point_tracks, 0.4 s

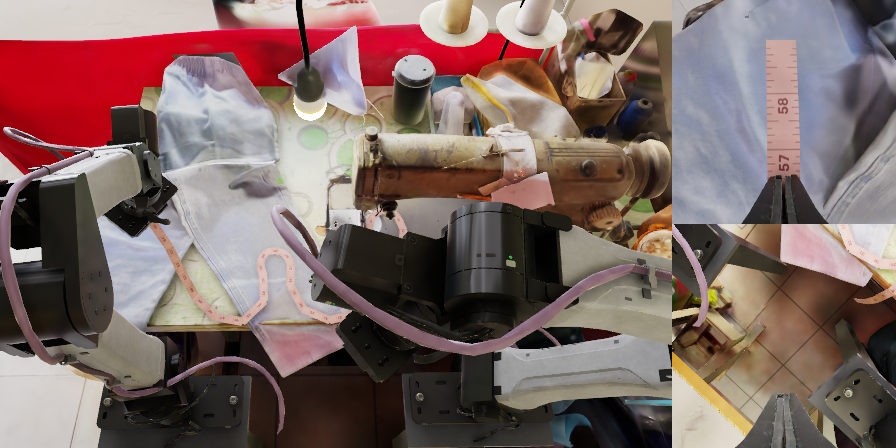R 32 129 543, -30 42 86, 72 -49 49, 0. L -330 -19 825, -37 21 91, 55 -74 39, 1. Camera 835, 1 -48 -88
0: (411.4, 311.8, 0.440)
1: (358.3, 346.4, 0.538)
2: (370.8, 335.3, 0.548)
10: (139.5, 193.6, 0.716)
11: (143.7, 207.7, 0.829)
12: (134.7, 217.1, 0.821)

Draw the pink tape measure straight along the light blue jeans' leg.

10: (134.6, 165.5, 0.659)
11: (145.8, 177.0, 0.775)
12: (135.8, 185.4, 0.770)
